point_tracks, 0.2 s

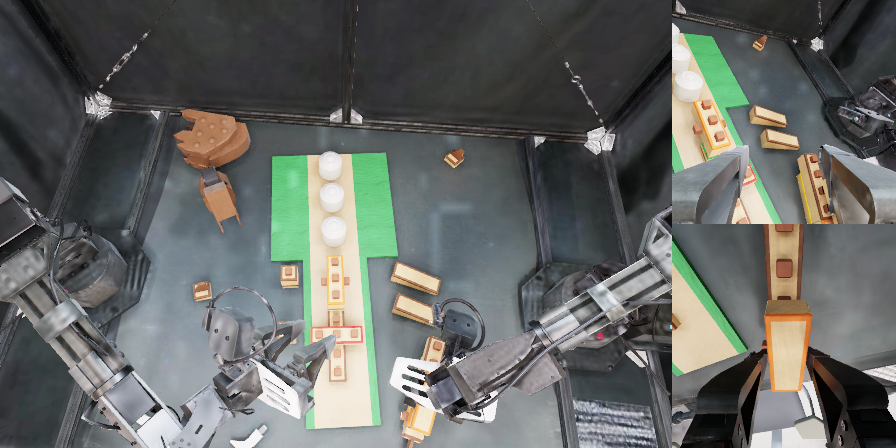R 148 287 729, -2 45 89, 94 31 -13, 31. L -30 151 624, 64 -41 65, 76 21 -62, 50. Camera 867, 1 -44 -90
0: (445.6, 393.4, 0.622)
1: (412.6, 396.3, 0.733)
2: (443.3, 407.8, 0.726)
10: (247.3, 390.3, 0.546)
11: (333.1, 343.1, 0.602)
12: (296.2, 324.9, 0.645)

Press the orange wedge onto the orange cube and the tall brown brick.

0: (444.6, 392.4, 0.630)
1: (421.8, 398.5, 0.738)
2: (433.7, 402.9, 0.736)
10: (247.3, 390.2, 0.546)
11: (333.0, 343.0, 0.602)
12: (296.3, 324.9, 0.645)
